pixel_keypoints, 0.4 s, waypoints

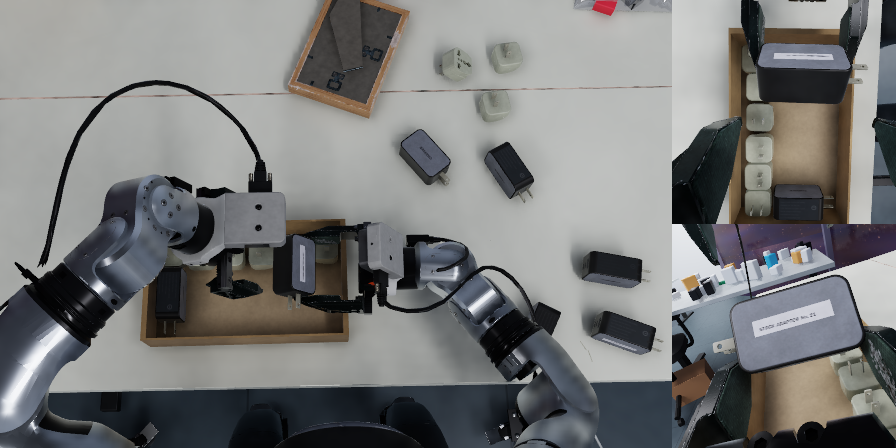R -36 52 831, -100 1 2, 0 -94 33, 66. L -86 32 767, 46 26 85, 3 95 -31, 73. Camera 917, 0 -31 -95

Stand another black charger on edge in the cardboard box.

R570563496465614496465519490 L351500500423605500425485498
